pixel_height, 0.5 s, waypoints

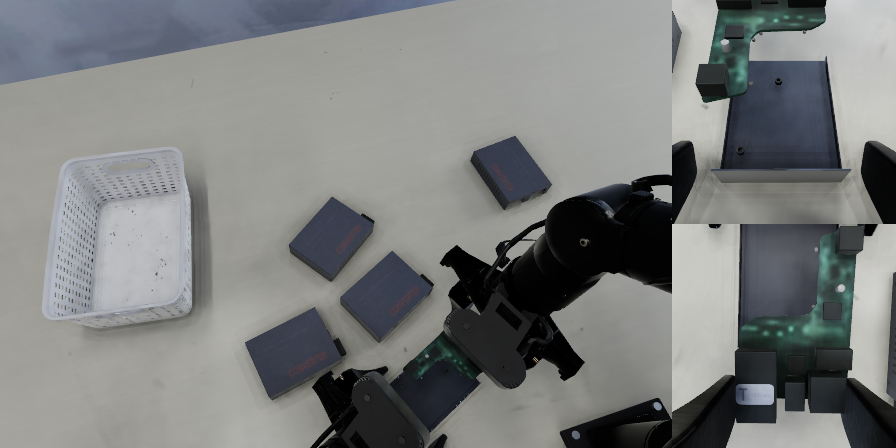R 162 549 146, -16 98 -12, -66 -1 75, 56. L 80 594 74, 61 60 51, 64 1 -77, 89. Camera 620, 0 88 47, 100 0 0

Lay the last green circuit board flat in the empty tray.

R476346051497500499491 L406410026500500500501
